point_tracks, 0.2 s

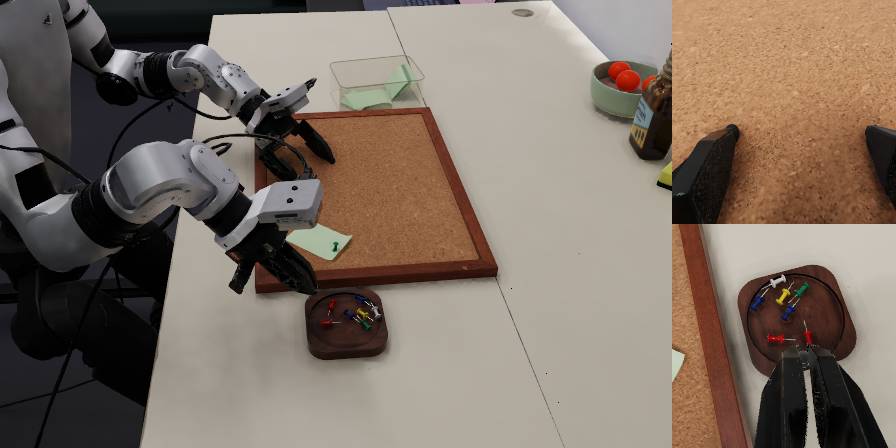R -30 65 677, 67 64 38, -17 63 -76, 5. L -33 -80 917, 71 70 -3, -55 53 -64, 73. Camera 549, 0 -77 -64
0: (227.2, 211.8, 0.632)
1: (310.7, 275.7, 0.687)
2: (306.0, 292.1, 0.667)
10: (255.2, 112.2, 0.920)
11: (294.3, 185.0, 0.887)
12: (330.8, 154.8, 0.946)

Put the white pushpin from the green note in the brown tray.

0: (232.8, 212.0, 0.632)
1: (315.6, 276.5, 0.686)
2: (311.5, 291.3, 0.669)
10: (253.3, 116.6, 0.925)
11: (290.7, 191.1, 0.897)
12: (326.8, 160.9, 0.956)
